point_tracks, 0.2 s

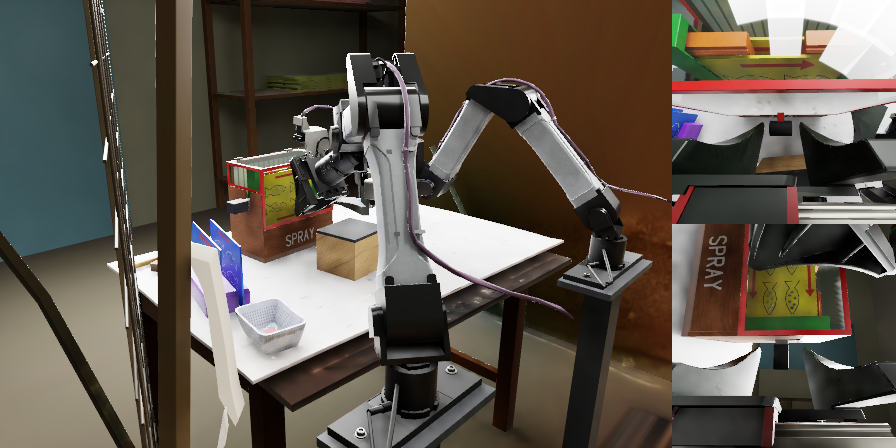R -18 -89 1275, -97 10 -20, -5 -96 -27, 67. L -59 -38 1157, -60 34 72, 70 -21 68, 56. Camera 427, -1 -95 -31
0: (378.1, 181.0, 1.299)
1: (329.1, 204.0, 1.287)
2: (327.2, 166.8, 1.263)
10: (343.1, 183.0, 1.071)
11: (321.0, 202.2, 1.183)
12: (294.3, 209.2, 1.131)

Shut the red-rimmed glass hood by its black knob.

0: (378.5, 181.2, 1.301)
1: (329.4, 204.2, 1.290)
2: (327.4, 167.0, 1.266)
10: (343.0, 182.9, 1.071)
11: (321.1, 202.2, 1.183)
12: (294.3, 209.2, 1.131)
